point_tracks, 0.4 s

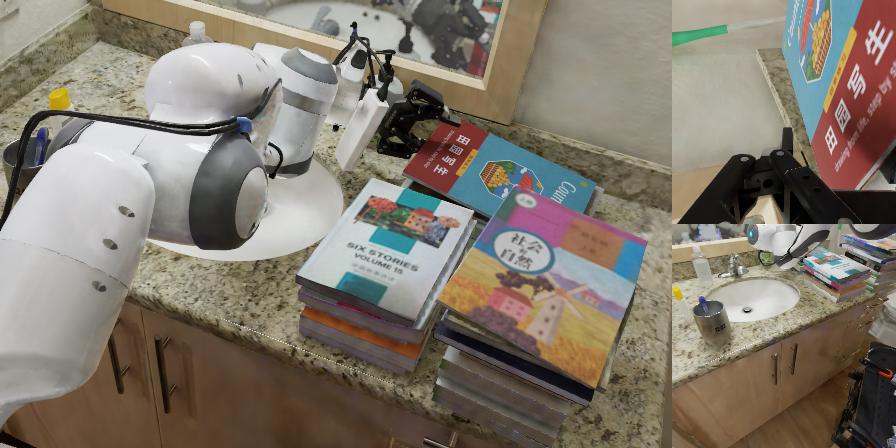R 181 -145 1211, 92 29 27, -40 65 65, 60. Camera 813, 8 -72 -68
0: (380.1, 111.7, 1.178)
1: (458.3, 117.8, 1.185)
2: (434.3, 153.2, 1.237)

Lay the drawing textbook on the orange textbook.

0: (368.4, 97.9, 1.150)
1: (442.0, 121.1, 1.178)
2: (408.3, 152.2, 1.222)
